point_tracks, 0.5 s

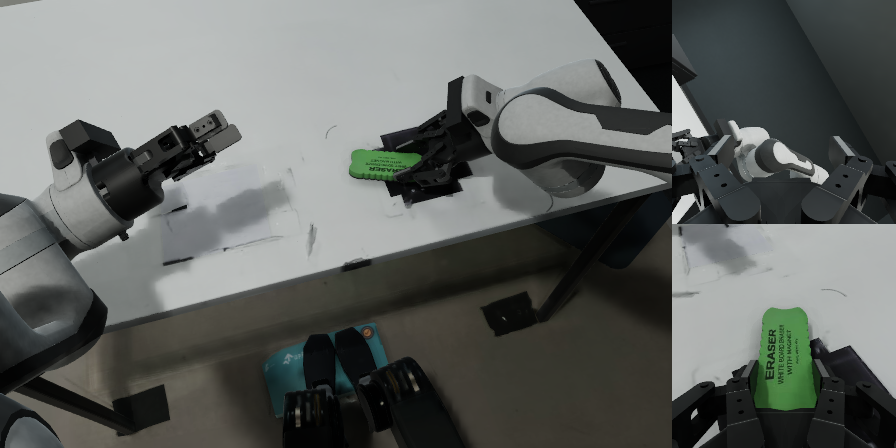R 117 -105 925, -74 25 63, 14 -85 51, 47. L -127 -113 637, 86 -51 1, 2 1 -100, 85. Camera 769, 0 -51 -86
0: (468.2, 136.9, 0.849)
1: (403.6, 177.8, 0.908)
2: (406.8, 146.6, 0.941)
10: (137.9, 179.1, 0.637)
11: (218.0, 119.2, 0.585)
12: (234.6, 133.9, 0.690)

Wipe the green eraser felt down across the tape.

0: (463.7, 139.9, 0.863)
1: (401.1, 170.3, 0.931)
2: (402.3, 157.7, 0.945)
10: (130.0, 175.5, 0.634)
11: (209.0, 112.0, 0.584)
12: (226.9, 130.1, 0.689)
